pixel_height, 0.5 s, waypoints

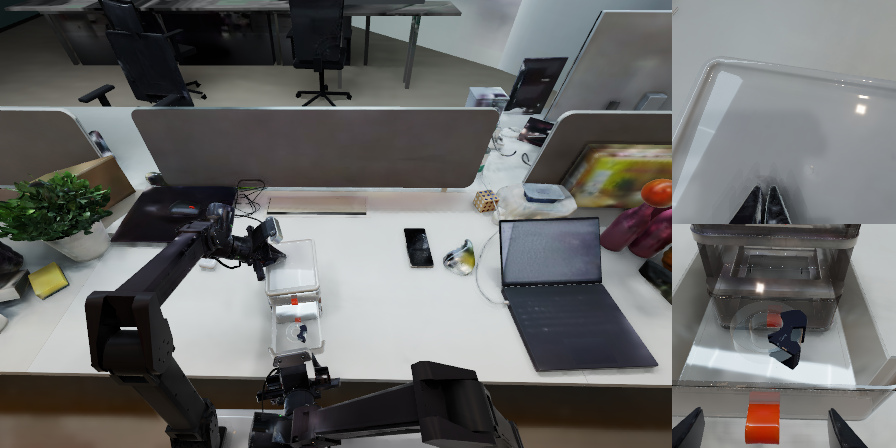R -91 739 251, -12 41 91, 99 -2 15, 63. L -148 651 487, 74 61 27, 33 1 -94, 0. Camera 819, 0 73 68, 100 1 0

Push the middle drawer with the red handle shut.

R297330084503500501501 L281260157496499503500
